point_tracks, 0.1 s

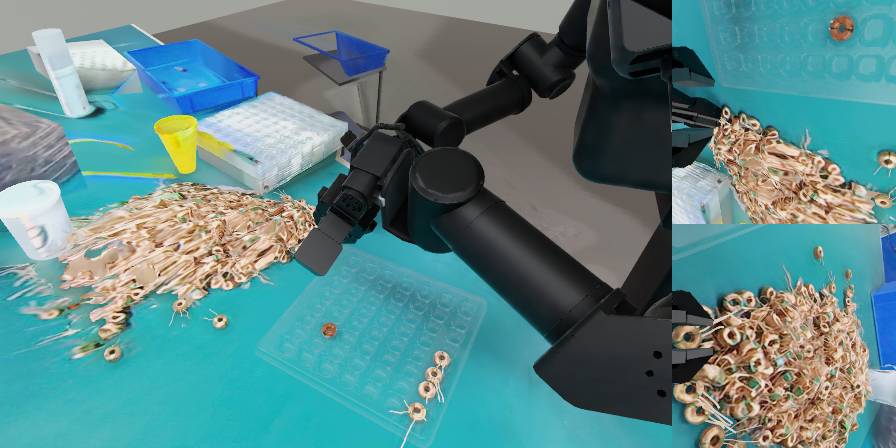R -19 -6 914, -76 63 13, -35 -57 74, 20. L -2 5 717, -22 31 92, -82 -57 0, 38. Camera 590, 0 -78 -63
0: (371.0, 184.6, 0.899)
1: (330.3, 226.8, 0.899)
2: (324.0, 216.0, 0.929)
10: (353.6, 200.8, 0.606)
11: (320.5, 216.8, 0.717)
12: (349.2, 236.8, 0.717)

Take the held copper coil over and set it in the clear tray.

0: (374.4, 173.2, 0.898)
1: (332.7, 213.8, 0.894)
2: (328.4, 207.9, 0.916)
10: (352.3, 198.1, 0.607)
11: (319.3, 212.8, 0.718)
12: (349.1, 231.2, 0.721)
